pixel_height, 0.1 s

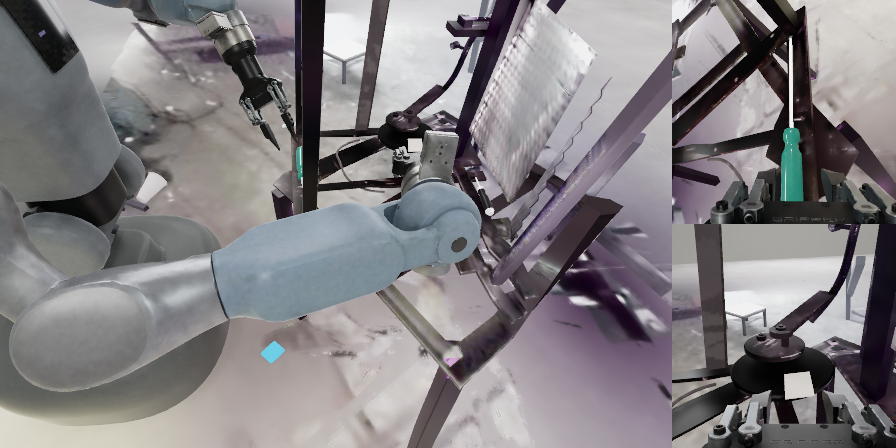R 153 394 549, 12 33 94, 99 2 -14, 45. L -104 410 603, 44 76 -48, -88 47 -7, 40. Camera 1026, 0 74 67, 100 0 0

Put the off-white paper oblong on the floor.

R416148626500499499499 L285141616500500500501
